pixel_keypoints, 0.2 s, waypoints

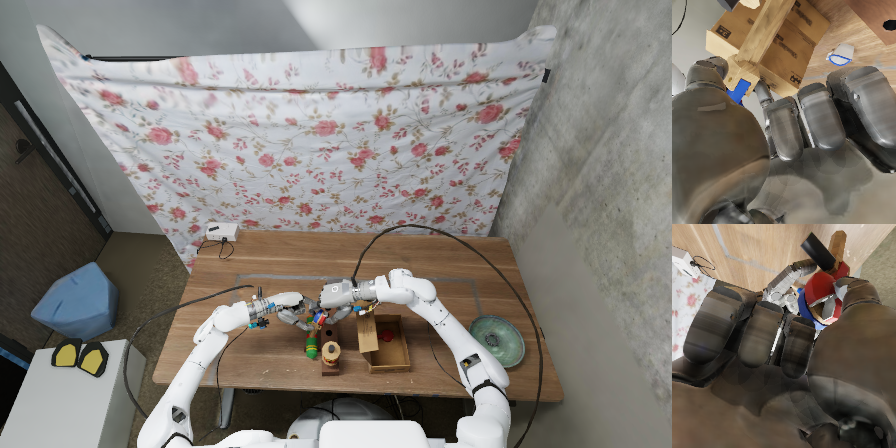R -44 295 1131, -29 64 71, 85 52 -12, 28, tips -57 -145 234, -57 -186 235, -29 -144 135, -8 -146 131, 11 -151 124. L -69 320 1161, 66 72 19, 43 -58 70, 33, tips -69 145 224, -69 186 224, -32 151 125, -12 153 123, 9 160 116. Camera 1332, 0 -67 -75

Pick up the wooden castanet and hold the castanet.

R497611500484635499489641502t500501500i500501500m500500500r500500500 L455610501481644491478651511t503506498i503493498
